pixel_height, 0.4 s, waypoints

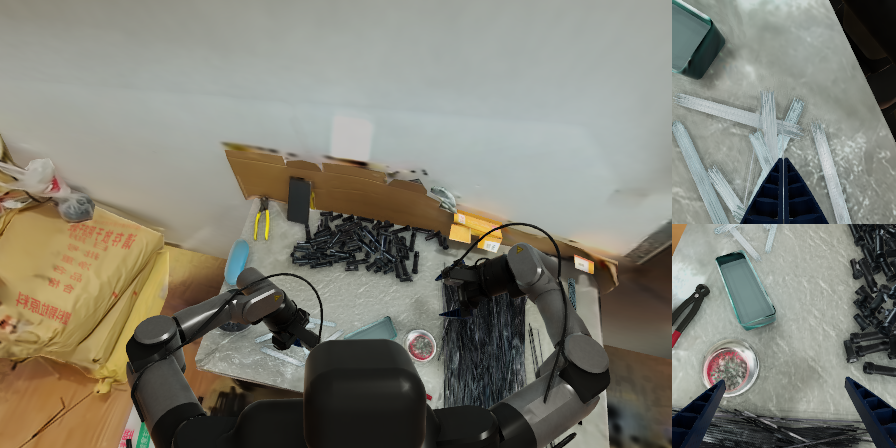R 311 1141 417, -59 81 0, 0 0 100, 97. L -78 1250 312, 34 91 -24, -57 0 -82, 0. Camera 1313, 1 87 49, 100 -2 0

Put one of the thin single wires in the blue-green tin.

R442296172500500500501 L338338060500446499499
